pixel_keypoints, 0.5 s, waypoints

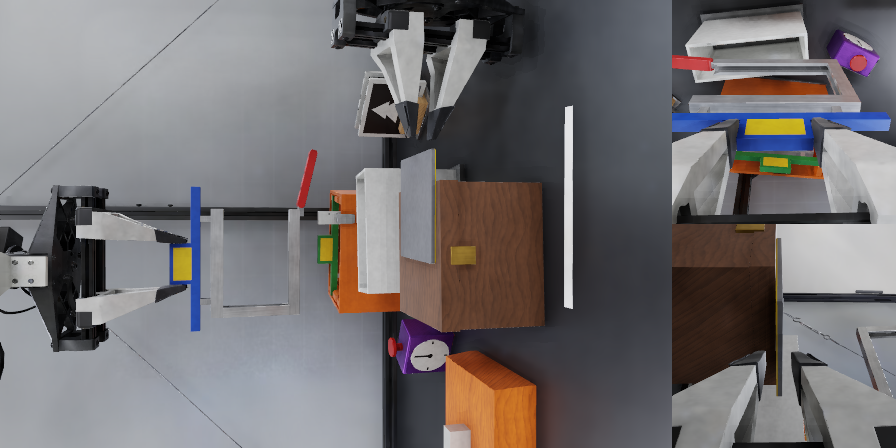R 71 -85 386, -5 99 14, -98 -2 -21, 14. L -157 39 443, 98 0 18, 0 100 1, 40. Camera 227, -98 0 -17

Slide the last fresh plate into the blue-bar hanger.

R594144499607366501559363497 L204563500340575499340545500
